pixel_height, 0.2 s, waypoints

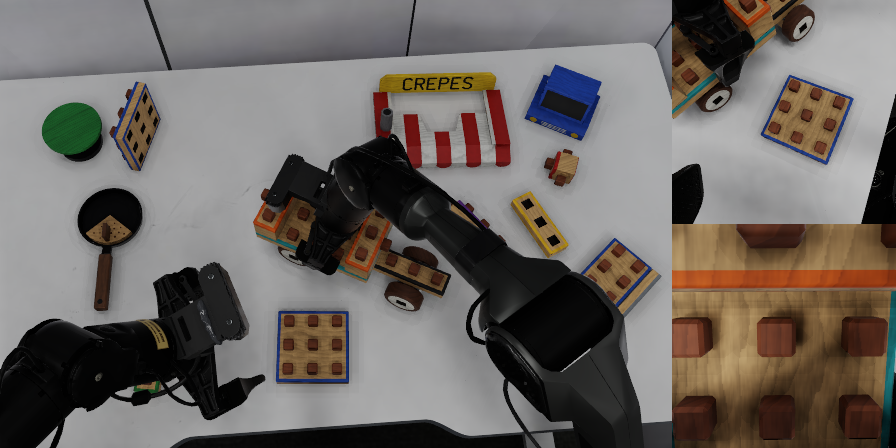R -13 867 373, -23 97 11, 41 0 91, 95. L -109 744 195, 48 82 31, 41 11 -90, 99. Camera 940, 0 92 40, 100 0 0

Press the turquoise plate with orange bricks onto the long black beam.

R326230072500499500459 L235336197500500500501
